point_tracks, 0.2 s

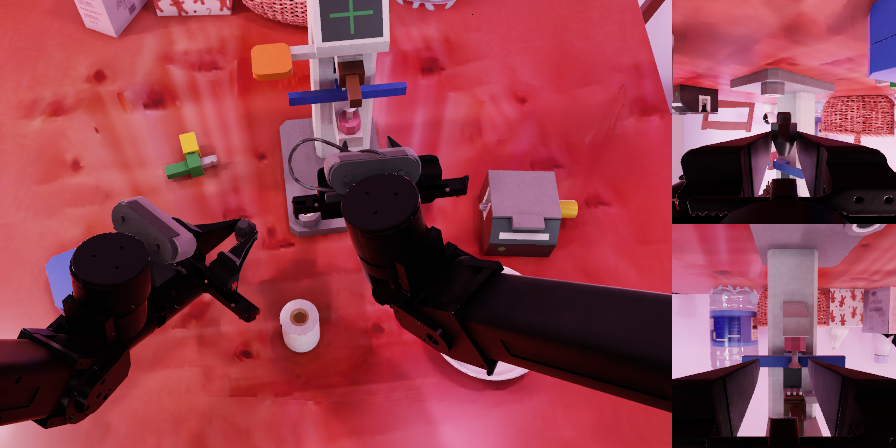R 34 -80 681, -13 -70 70, -99 12 -6, 44. L -104 10 711, 58 -48 65, -79 -54 31, 23. Camera 711, 0 -48 -88
0: (389.1, 228.8, 0.597)
1: (398.0, 145.5, 0.683)
2: (338.0, 152.2, 0.679)
10: (159.1, 292.9, 0.632)
11: (227.4, 222.8, 0.718)
12: (256.5, 244.0, 0.704)

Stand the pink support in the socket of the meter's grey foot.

0: (381.3, 228.7, 0.601)
1: (390.8, 145.9, 0.687)
2: (331.7, 152.3, 0.683)
10: (151.7, 295.7, 0.629)
11: (229.0, 230.6, 0.710)
12: (242.4, 240.5, 0.704)
